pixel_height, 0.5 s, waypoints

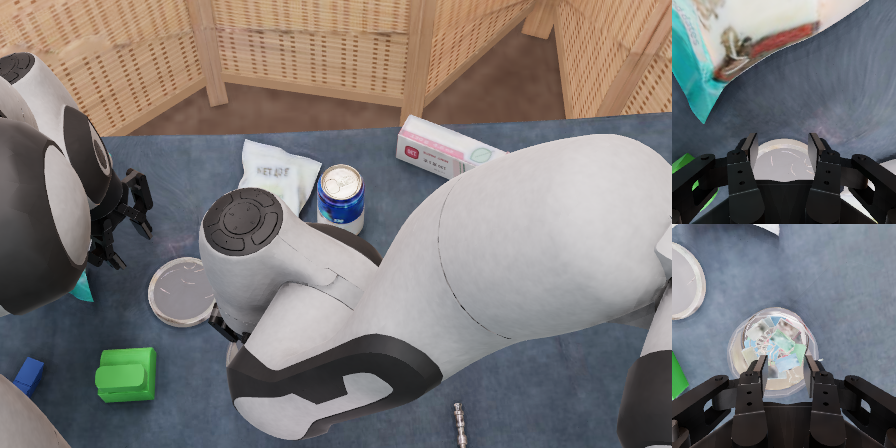R -76 913 312, 1 100 0, 97 -1 -24, 33. L -279 954 472, 18 98 -11, 56 -1 83, 46. Camera 1017, 0 88 47, 100 0 0

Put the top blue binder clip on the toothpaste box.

R274357074500501500499 L129244063500500500500
